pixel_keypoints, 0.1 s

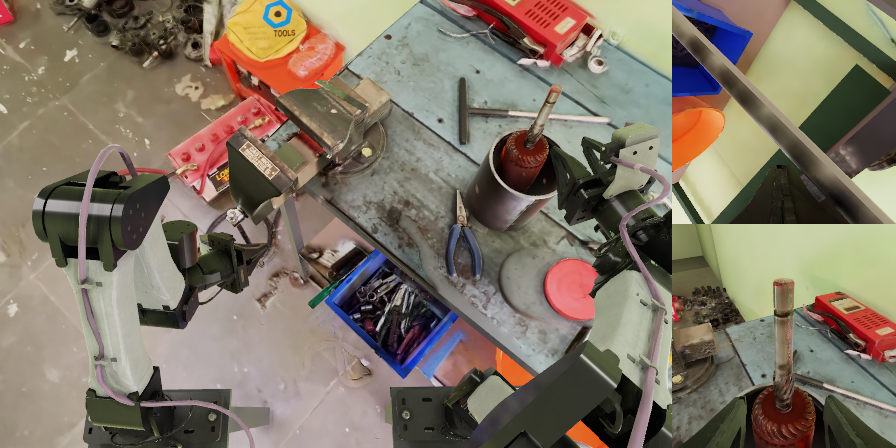R 319 -98 648, -30 -79 53, 95 -30 10, 39. L -141 45 905, 65 -30 70, -7 -94 -33, 0. Camera 816, -1 -36 -93

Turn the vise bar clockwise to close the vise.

R791497500714402500757382500 L357546524411500511412514513
